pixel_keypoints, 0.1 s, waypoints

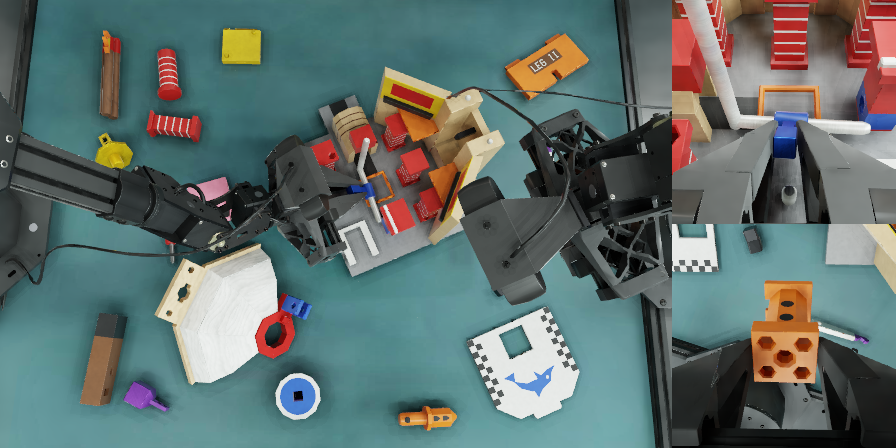R 208 1 559, -2 20 98, -40 -90 18, 33. L 24 -43 772, 80 -23 56, 39 90 -20, 9. Camera 784, 3 -21 -98

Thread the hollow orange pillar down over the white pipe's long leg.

R777456500722516505712488494 L448477501527455503521435500
